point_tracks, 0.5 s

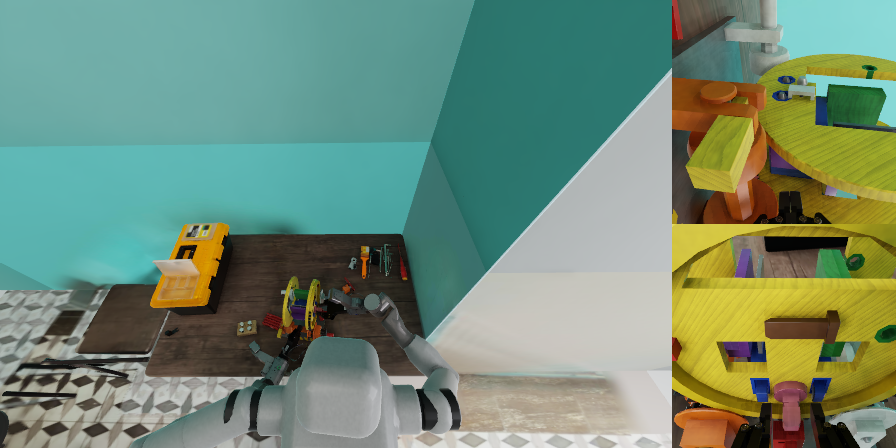R -67 371 1099, -86 23 46, 13 -76 63, 32. L -149 431 1055, 39 -62 68, -3 -75 -66, 0. Camera 1192, -1 -64 -77
0: (344.8, 307.4, 1.044)
1: (319.6, 315.5, 1.082)
2: (321.7, 303.7, 1.115)
10: (285.1, 355.6, 0.973)
11: (300.0, 326.4, 1.048)
12: (300.6, 328.7, 1.061)

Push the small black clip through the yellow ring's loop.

0: (354.3, 306.6, 1.023)
1: (328.2, 314.9, 1.061)
2: (330.1, 302.9, 1.095)
10: (269.1, 371.3, 0.931)
11: (290.0, 340.9, 0.992)
12: (289.6, 345.2, 1.027)
